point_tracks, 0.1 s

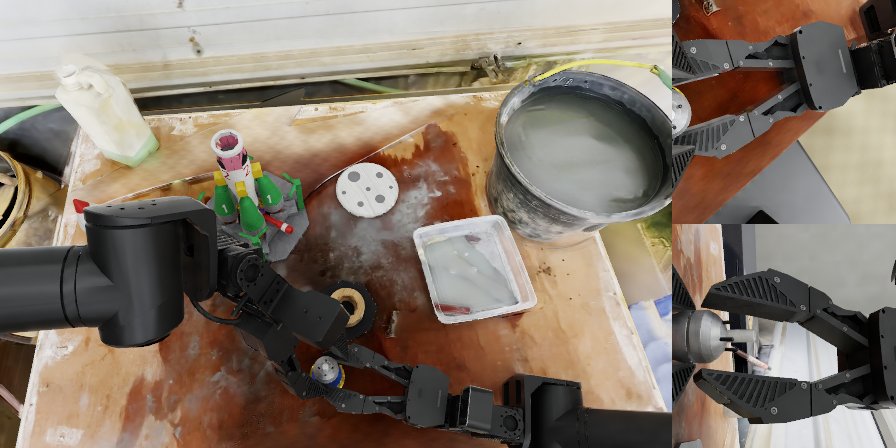R -15 218 649, -97 -22 9, 24 -87 42, 35. L -10 204 619, 42 62 66, -52 77 -38, 48. Camera 761, 0 -44 -90
0: (406.2, 392.3, 0.639)
1: (321.4, 391.0, 0.638)
2: (330.7, 352.8, 0.661)
10: (286.0, 330.4, 0.539)
11: (315.6, 391.1, 0.606)
12: (341.1, 348.1, 0.632)

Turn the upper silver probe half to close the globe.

0: (406.3, 392.4, 0.638)
1: (324.5, 378.5, 0.645)
2: (327.9, 364.8, 0.654)
10: (282.6, 338.2, 0.534)
11: (319.3, 393.5, 0.604)
12: (338.3, 346.6, 0.632)
